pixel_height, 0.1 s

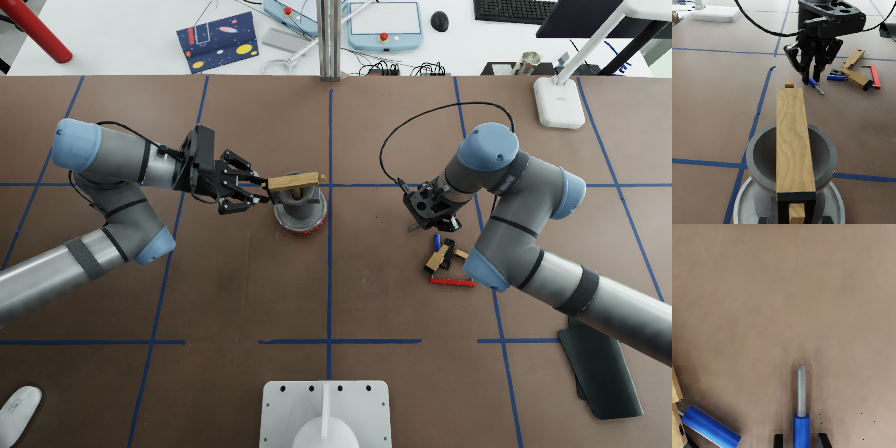R 242 680 268, -1 100 0, -50 0 87, 28. L -155 556 285, 76 64 8, 10 0 -99, 40. Camera 696, 1 94 35, 100 -1 0

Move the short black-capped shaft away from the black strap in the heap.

R434219046498493494512 L255189151500500500499
